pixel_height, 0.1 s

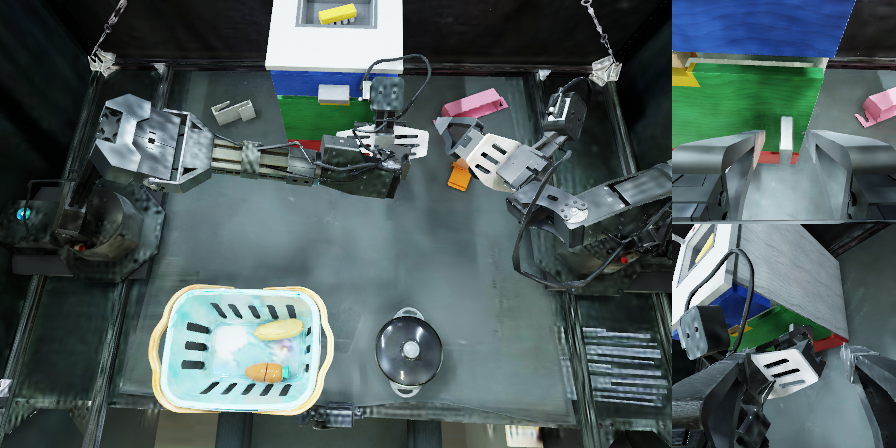R 173 516 330, -38 41 83, 73 69 0, 64. L 71 639 421, 3 58 81, 100 -3 -2, 31. Camera 777, -1 94 34, 100 1 0

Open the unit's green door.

R455132261500500500501 L377128133500500501501
